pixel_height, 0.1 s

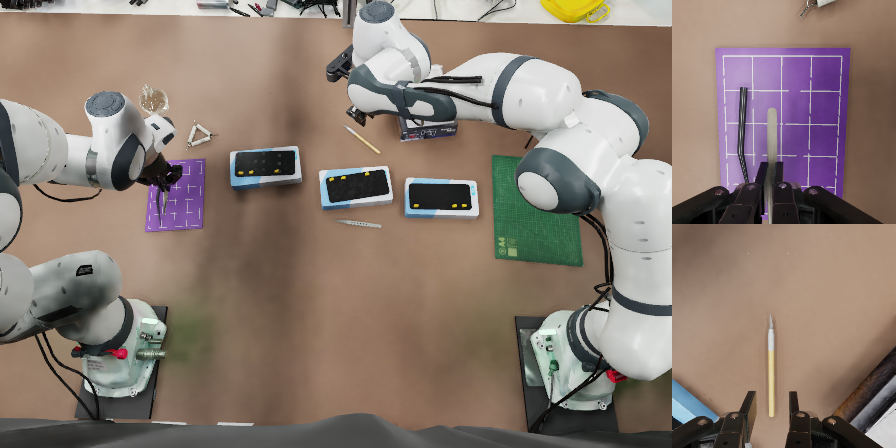R 82 1013 700, 1 100 0, 68 -1 73, 30. L -435 1042 513, -4 100 1, 100 3 8, 8. Camera 1118, 0 93 36, 100 0 0

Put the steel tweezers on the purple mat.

R366117105 L170187047498501496492
